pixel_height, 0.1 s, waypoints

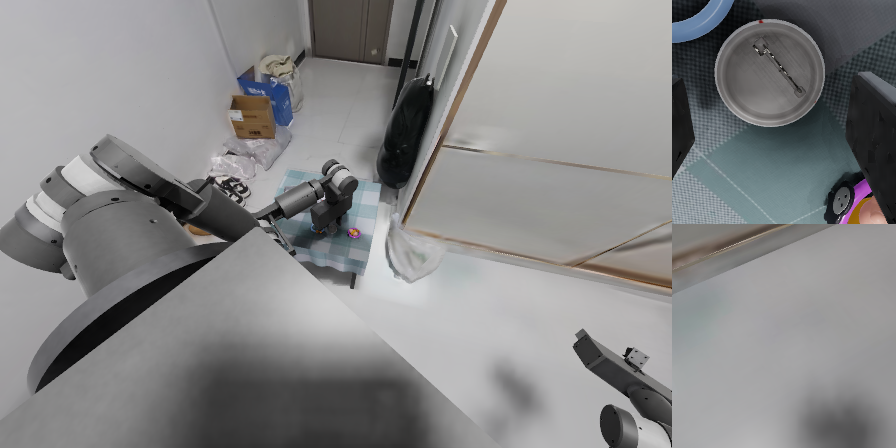R 672 652 62, 52 65 54, 72 -1 -69, 86. L -13 759 502, 0 100 0, 76 0 65, 53. Base. Head 42 56. Camera 792, 0 83 56, 100 0 0

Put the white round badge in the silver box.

R603349139500500500500 L333228018502500500499 B500500500 E498500
